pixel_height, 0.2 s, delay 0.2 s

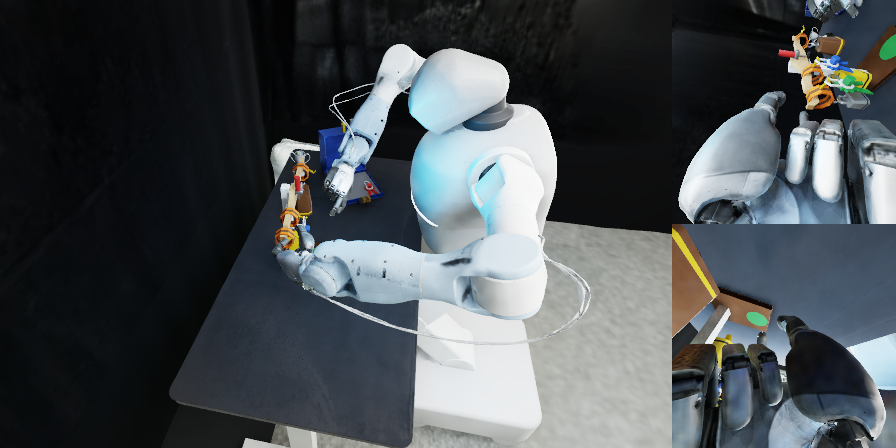R -2 867 1015, -31 92 -24, 54 38 75, 29, tips -54 -74 198, -49 -109 198, -27 -76 98, -7 -80 92, 11 -87 83. L -104 672 695, -2 16 99, -59 79 -14, 38, tips -50 73 198, -49 120 198, -22 76 100, -3 78 94, 16 85 83. Camera 973, 0 67 74, 100 0 0

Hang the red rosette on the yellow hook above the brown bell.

R345190081504538471503t500499500i500501500 L293236301500500500502t500500500i500499500l500500500
